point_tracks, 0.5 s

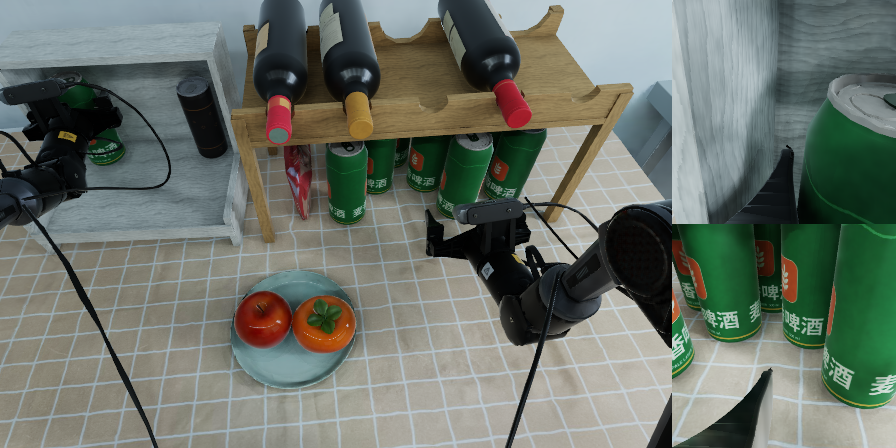R 200 -16 677, -15 -57 81, 99 -15 7, 98. L -436 -210 728, -23 -70 68, 97 -23 9, 75. Camera 595, -3 -62 -79
0: (495.2, 262.0, 0.580)
1: (425.3, 219.3, 0.673)
2: (496.9, 208.1, 0.681)
10: (67.4, 140.7, 0.647)
11: (109.6, 95.7, 0.733)
12: (52.9, 107.0, 0.724)

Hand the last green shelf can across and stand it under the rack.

0: (493.2, 262.3, 0.570)
1: (419.0, 220.6, 0.660)
2: (491.0, 206.5, 0.673)
10: (67.9, 144.1, 0.651)
11: (104.3, 103.4, 0.740)
12: (62.1, 110.6, 0.732)
